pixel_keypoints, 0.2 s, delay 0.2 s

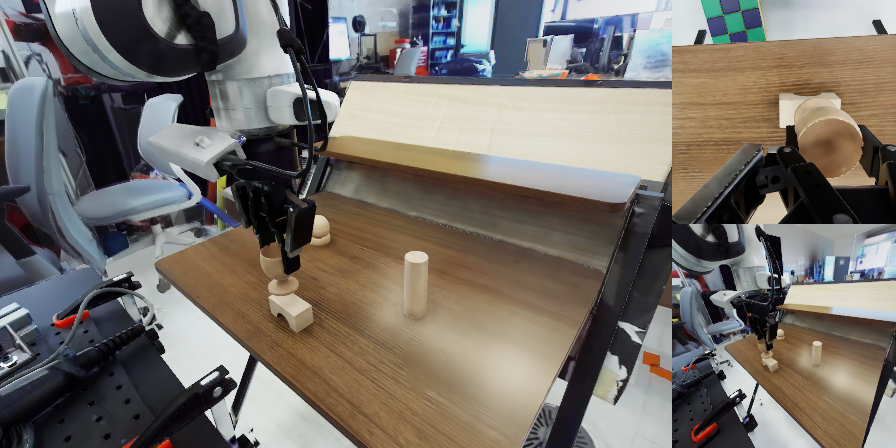R -72 43 463, 6 90 44, -68 -28 67, 45. Camera 334, -7 -90 -43

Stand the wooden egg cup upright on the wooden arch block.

R436438520455574547444563489
